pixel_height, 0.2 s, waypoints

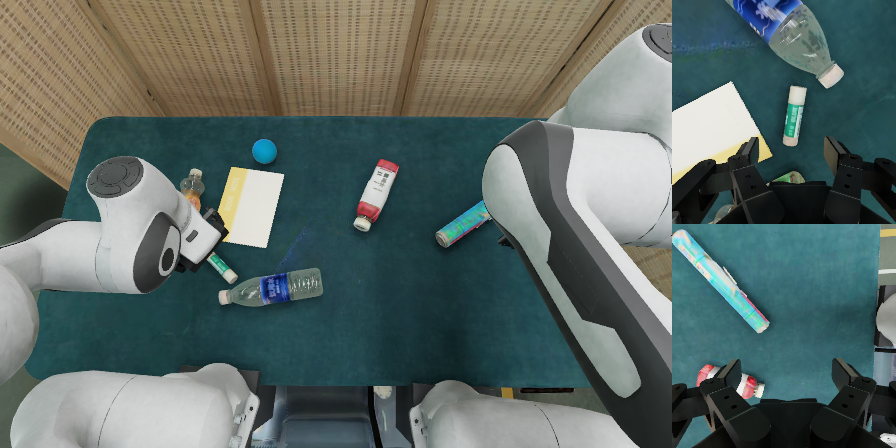R 264 537 227, -2 100 0, -10 -1 -99, 85. L -285 728 231, 0 100 2, -57 1 -82, 62. Camera 856, -1 93 37, 100 1 0

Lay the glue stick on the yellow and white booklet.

L209255096498510500501
